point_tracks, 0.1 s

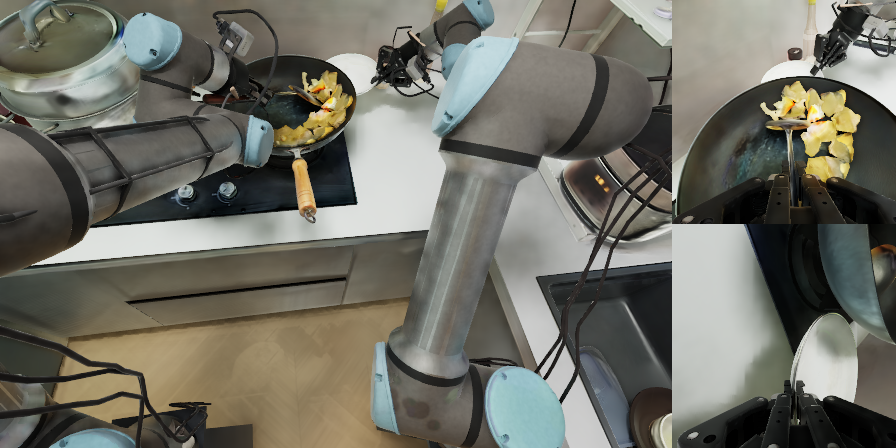R 113 -405 965, -65 17 74, -69 -53 -48, 6. L -158 -295 776, 36 -10 93, 73 65 -21, 10. Camera 742, 6 -49 -87
0: (410.6, 58.1, 0.876)
1: (379.0, 83.9, 0.972)
2: (373.2, 77.2, 0.959)
10: (232.4, 78.4, 0.665)
11: (270.9, 97.4, 0.773)
12: (261.9, 90.0, 0.779)

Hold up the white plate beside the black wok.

0: (410.3, 57.5, 0.875)
1: (378.0, 82.6, 0.969)
2: (373.5, 77.4, 0.959)
10: (232.4, 78.3, 0.665)
11: (269.4, 96.2, 0.774)
12: (263.4, 91.1, 0.778)
